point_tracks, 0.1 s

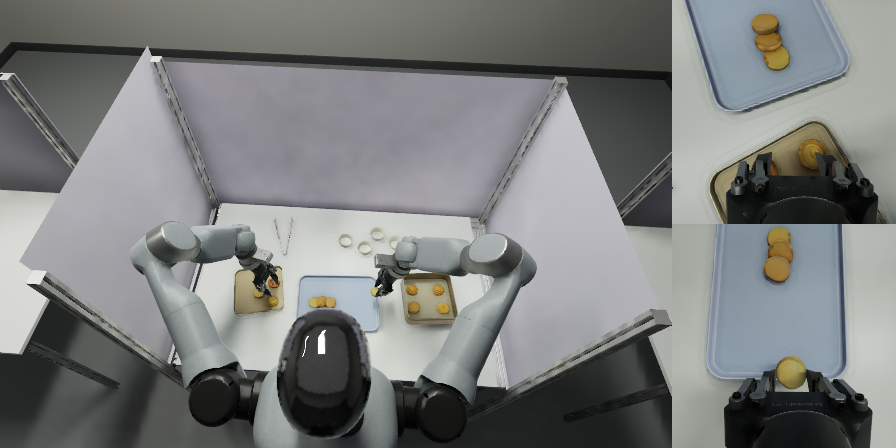R 147 245 1419, -28 53 80, 1 -84 55, 36. L -231 242 1444, 27 64 71, -37 75 -54, 54. Camera 1387, 1 -56 -83
0: (388.9, 277.3, 1.323)
1: (376.6, 298.1, 1.404)
2: (375.8, 283.9, 1.435)
10: (260.8, 271.1, 1.358)
11: (269.4, 297.6, 1.424)
12: (278.5, 280.8, 1.464)

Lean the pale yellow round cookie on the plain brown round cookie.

0: (381.9, 279.9, 1.325)
1: (368.8, 300.2, 1.405)
2: (368.2, 286.8, 1.434)
10: (251.6, 270.0, 1.365)
11: (261.5, 296.7, 1.429)
12: (270.8, 279.8, 1.469)
